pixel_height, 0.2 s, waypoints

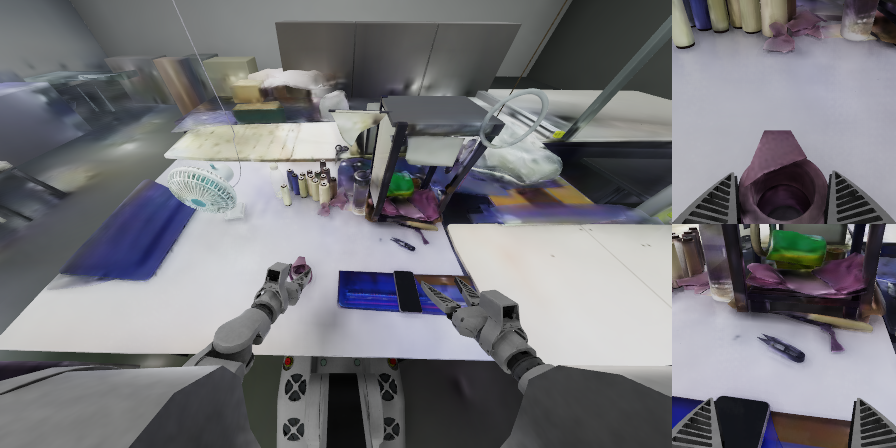R 326 556 246, -10 50 86, 99 0 12, 99. L -130 617 325, 18 59 79, 98 0 -22, 66. Base. Head 0 48. Camera 674, 0 75 66, 100 0 0

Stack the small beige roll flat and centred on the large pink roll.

R441283118500500500502 L300269058500500500515 B500500500 E500500
